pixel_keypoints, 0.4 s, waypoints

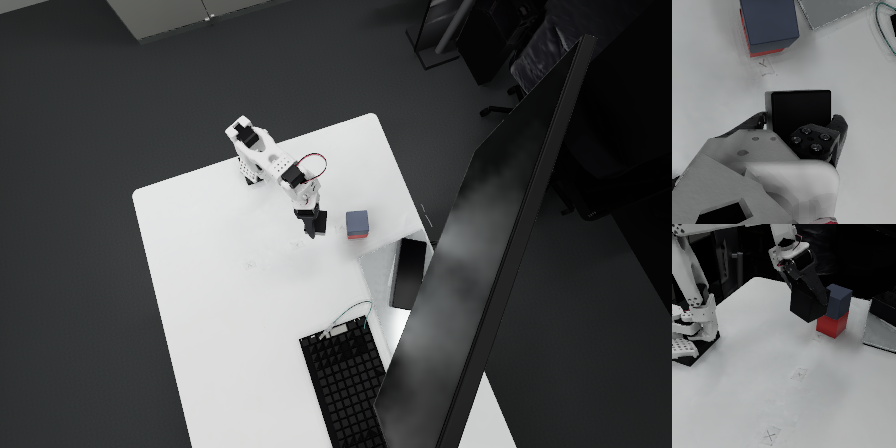R -45 -15 765, 21 40 89, -11 91 -39, 57. Camera 871, 0 -21 -98

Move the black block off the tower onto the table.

R444461565462489544457510567
